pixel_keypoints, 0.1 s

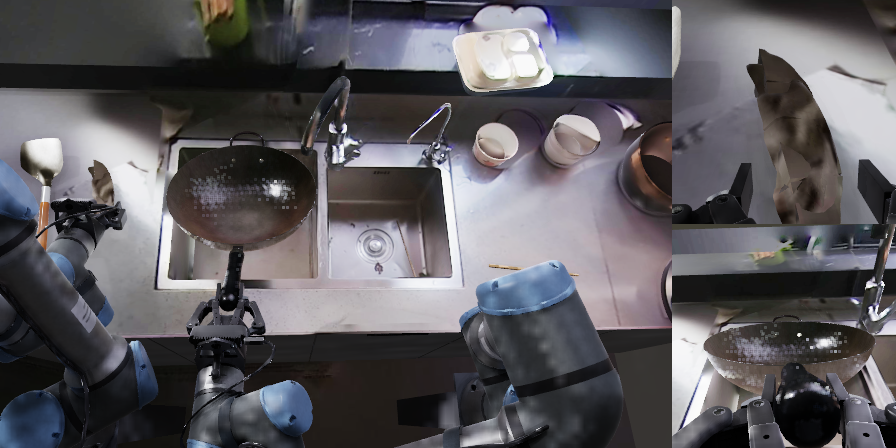R -198 125 943, -6 -71 70, 100 0 9, 36. L -569 -45 1226, -8 -49 87, 100 0 9, 71. Camera 1396, 8 -36 -93

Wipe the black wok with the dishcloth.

R391694516391608514401608510 L252509500289473500248473500
